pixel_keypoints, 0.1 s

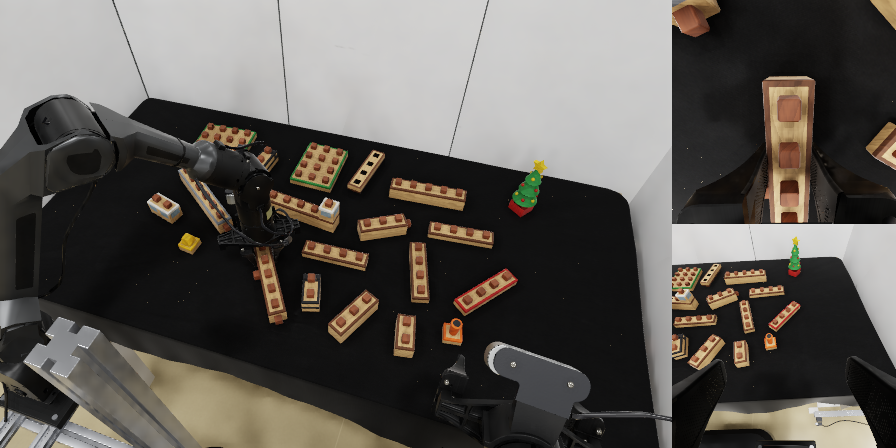R 185 170 489, 27 -25 93, 94 26 -20, 101. L -137 62 872, 0 64 77, 96 -21 18, 31. Camera 736, 0 -63 -77

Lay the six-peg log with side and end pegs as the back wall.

R685858500 L420481492433542490423545496
